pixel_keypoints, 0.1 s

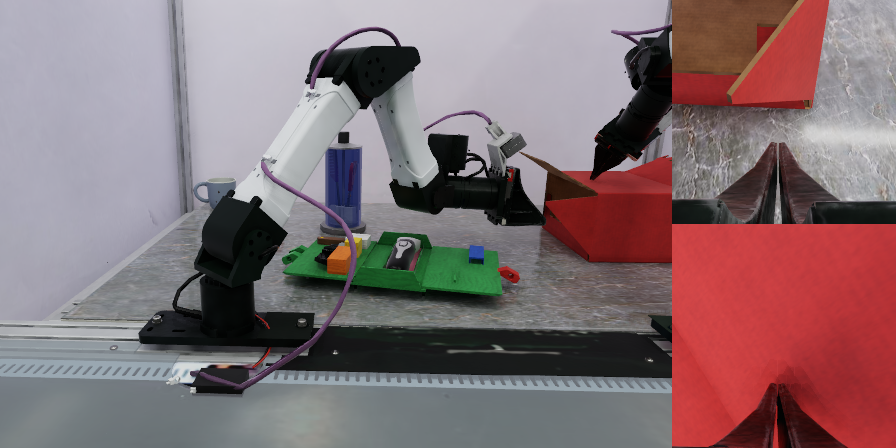R 496 -98 959, -1 55 83, 63 65 -43, 0. L 359 -13 894, 100 6 2, 1 24 -97, 0. Camera 300, 0 -96 -26

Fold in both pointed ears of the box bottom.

R791371503758437498767446497 L642483495712489491708486491
